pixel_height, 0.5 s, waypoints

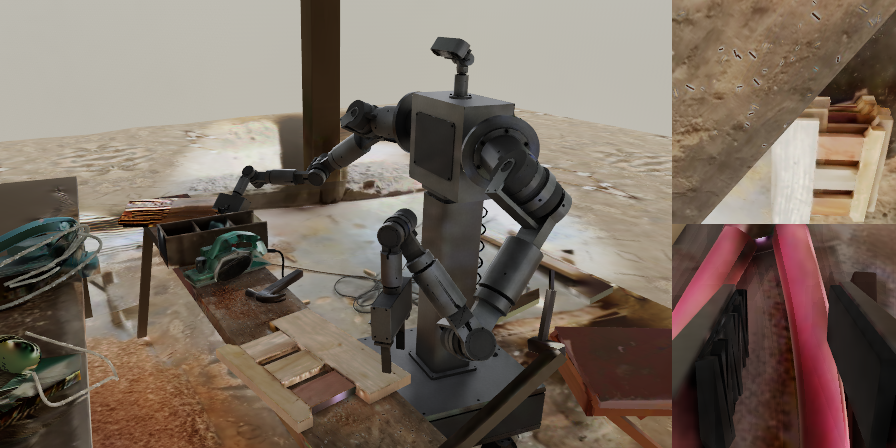R -506 903 2390, -39 73 -56, -80 3 60, 26. L 134 758 1186, 5 100 -1, 39 -1 92, 96. Camera 935, 0 34 94, 100 0 0

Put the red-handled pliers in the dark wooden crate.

R219234018500500500499
